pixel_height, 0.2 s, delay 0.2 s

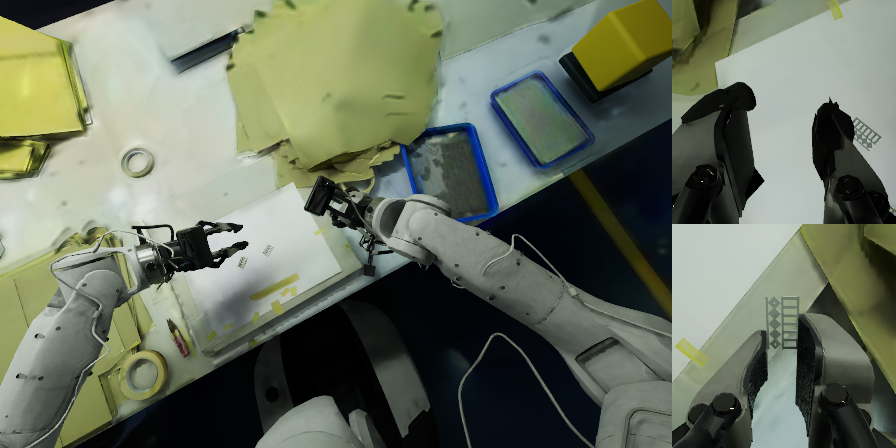R -19 598 164, -66 65 38, 40 -12 91, 14. L -205 563 80, 81 44 38, 24 33 -91, 27. Camera 713, 0 98 18, 100 0 0

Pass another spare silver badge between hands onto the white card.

R287221125522443503494 L247234144501505502499
